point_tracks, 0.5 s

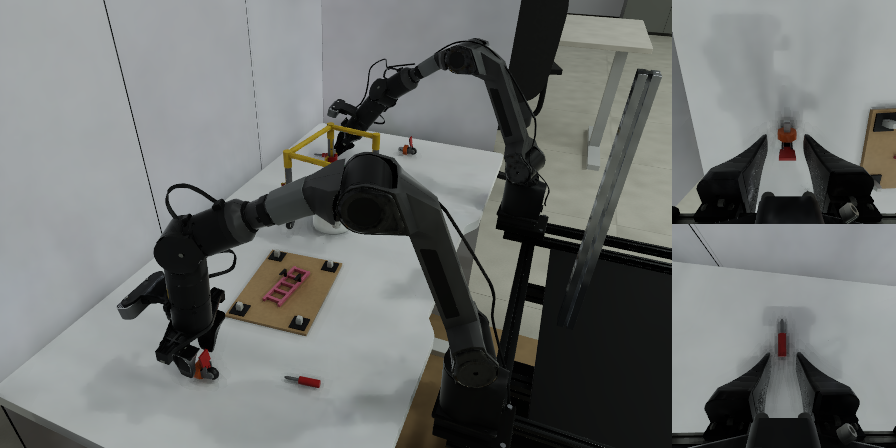R 3 -212 1454, -57 61 55, 25 -51 82, 31. L -214 202 782, -7 83 55, 35 -50 79, 46. Camera 643, 0 -84 -55
0: (362.3, 119.3, 1.388)
1: (334.8, 153.1, 1.433)
2: (339.2, 146.2, 1.475)
10: (189.1, 297.2, 0.716)
11: (208.3, 341.2, 0.808)
12: (183.5, 371.7, 0.756)

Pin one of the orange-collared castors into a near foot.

0: (356.0, 123.3, 1.396)
1: (328.2, 156.3, 1.441)
2: (332.8, 148.9, 1.484)
10: (188.3, 312.7, 0.734)
11: (212.6, 354.3, 0.826)
12: (187.8, 386.0, 0.773)
